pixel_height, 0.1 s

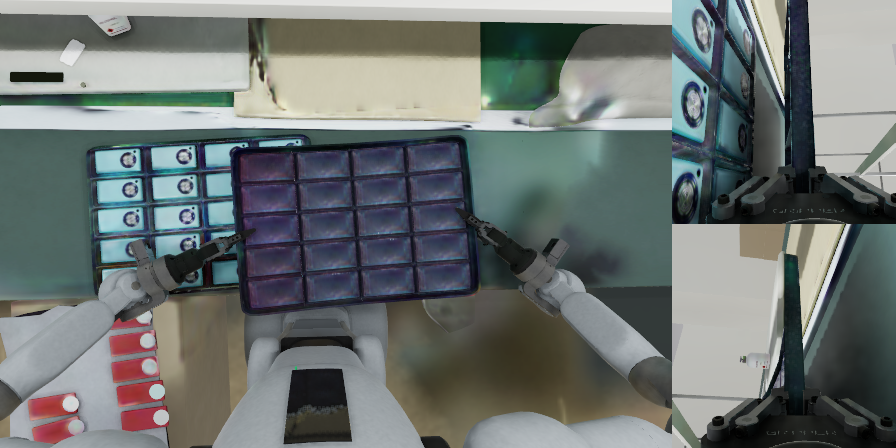R 334 863 54, -77 11 63, 14 99 0, 11. L -145 854 7, 88 11 45, 12 -99 1, 11. Camera 950, 5 100 3, 100 -5 0

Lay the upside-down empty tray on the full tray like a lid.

R445210094501500502489 L234229096501493501489
